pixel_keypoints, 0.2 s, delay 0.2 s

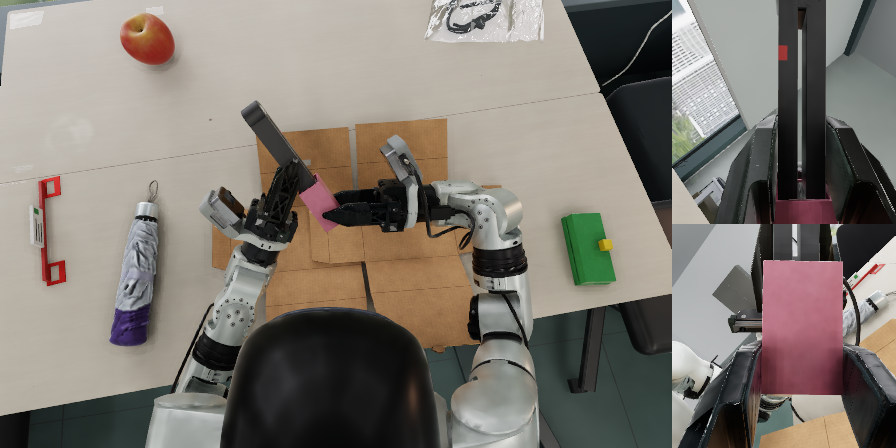R -5 -19 517, -99 6 -9, -11 -41 91, 37. L -52 -70 485, 38 -85 -36, 11 42 -90, 22. Camera 671, 0 -31 -95

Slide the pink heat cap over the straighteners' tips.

R578478556493490564490483548 L424550529455426606456424565
